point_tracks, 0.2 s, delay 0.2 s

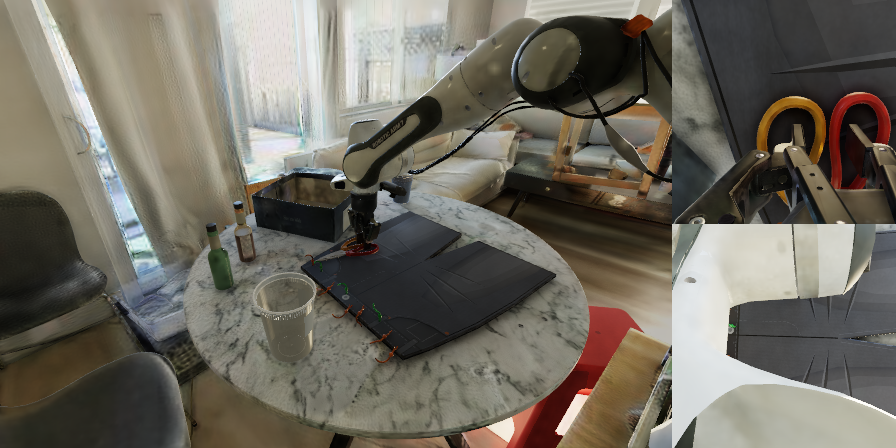R 80 56 954, 3 90 44, 48 38 -79, 37. Camera 515, -3 -89 -45
0: (363.7, 205.3, 0.901)
1: (358.3, 239.0, 0.977)
2: (368.8, 247.3, 0.932)

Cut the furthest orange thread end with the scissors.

0: (355.5, 207.7, 0.891)
1: (350.8, 241.3, 0.968)
2: (361.0, 249.8, 0.923)
